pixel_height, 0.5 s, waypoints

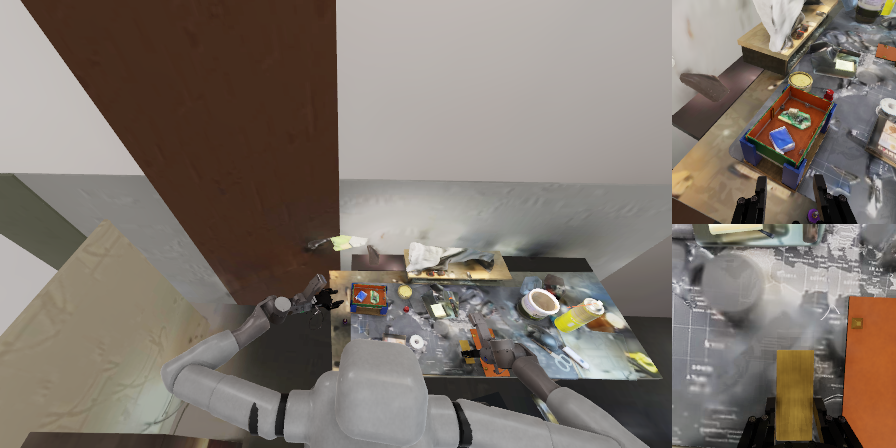R 525 1156 303, -2 97 25, 100 1 4, 35. L -4 1022 485, 81 46 38, 44 -5 -89, 43. Camera 1197, -1 76 65, 100 1 0

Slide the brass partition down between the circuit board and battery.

R447333079536479518465 L356287207495517484478
